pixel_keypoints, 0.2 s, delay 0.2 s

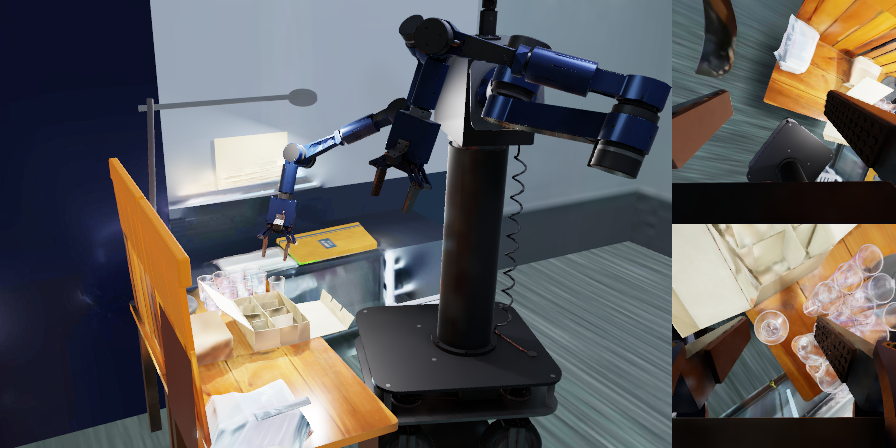R -190 101 2074, -17 98 -4, -98 -17 6, 59. L 107 -40 1336, -29 92 28, -69 -40 60, 75. Camera 949, 0 -94 -34

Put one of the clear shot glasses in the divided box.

R453492503463551497435548498 L573385500
